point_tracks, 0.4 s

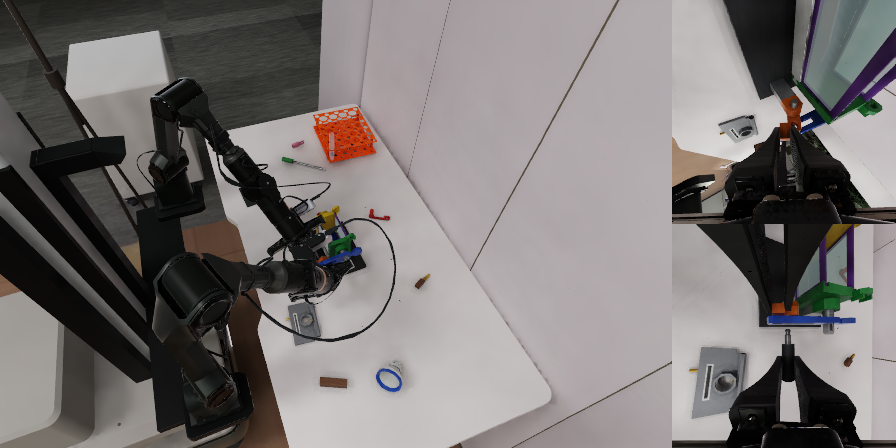R -18 142 996, 23 18 96, 85 -51 -11, 15. L -60 84 1033, 54 77 32, 84 -53 -14, 13. Camera 959, 0 -63 -78
0: (314.9, 279.4, 0.882)
1: (322.6, 285.4, 0.998)
2: (334.8, 278.4, 0.994)
10: (284.7, 220.5, 0.994)
11: (317.7, 253.8, 1.030)
12: (307.0, 260.5, 1.035)

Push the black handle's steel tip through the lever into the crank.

0: (315.2, 278.2, 0.881)
1: (325.9, 282.4, 0.997)
2: (332.8, 278.3, 0.994)
10: (284.7, 220.6, 0.993)
11: (315.6, 255.2, 1.031)
12: (309.1, 259.3, 1.034)
